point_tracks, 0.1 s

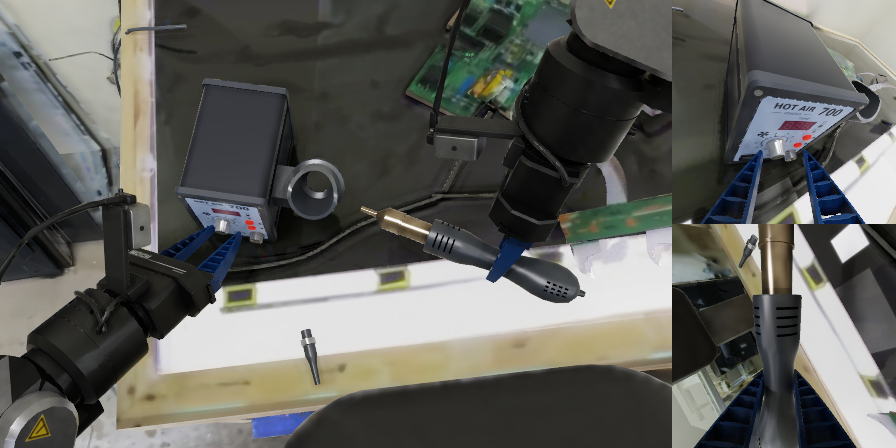R 169 41 603, -22 75 62, 40 -51 76, 26. L -136 17 685, 52 -56 65, 84 18 -51, 39. Camera 720, 0 -32 -95
0: (551.1, 170.1, 0.528)
1: (495.0, 276.9, 0.586)
2: (503.4, 251.7, 0.620)
10: (146.1, 305.1, 0.608)
11: (239.1, 243.3, 0.670)
12: (202.4, 233.7, 0.700)

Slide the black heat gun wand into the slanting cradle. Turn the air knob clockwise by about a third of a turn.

0: (551.3, 167.2, 0.528)
1: (496.8, 267.4, 0.594)
2: (500.6, 256.8, 0.609)
10: (140.6, 306.1, 0.612)
11: (231.4, 236.1, 0.664)
12: (204.7, 242.2, 0.708)
